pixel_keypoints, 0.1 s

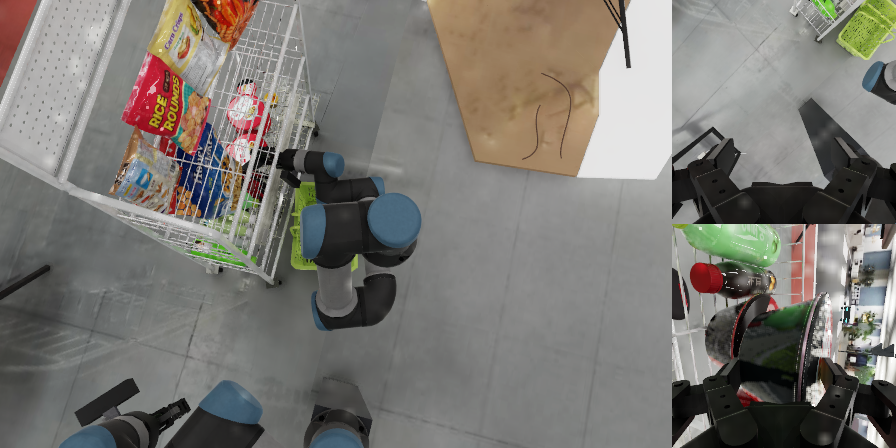R -256 -224 1767, -89 -14 44, -38 -29 -88, 68. L -318 359 947, 0 21 98, 84 -53 11, 85. Camera 1297, 0 -21 -98

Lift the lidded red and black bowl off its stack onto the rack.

R455404499431406496419392502
